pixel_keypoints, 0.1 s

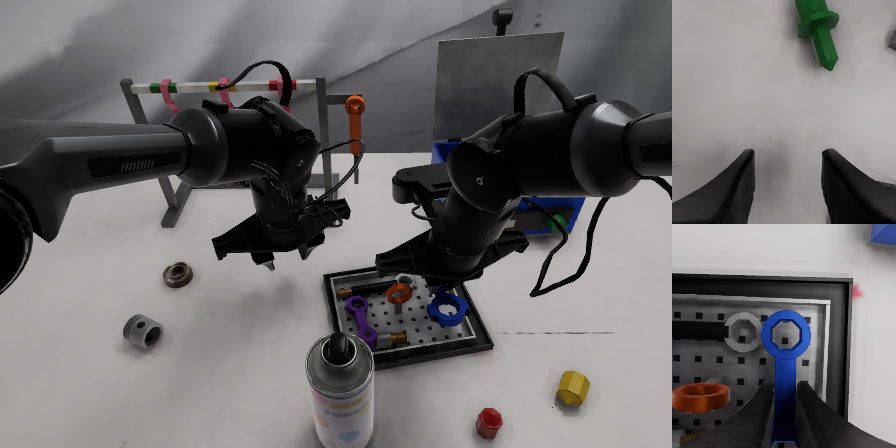R 125 68 541, 0 54 84, 98 -16 10, 12. L -67 39 588, -7 51 86, 93 -29 24, 38. Camera 480, -5 -73 -68

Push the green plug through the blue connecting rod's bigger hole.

R625506500594586501611581499 L457458530474512534431536527
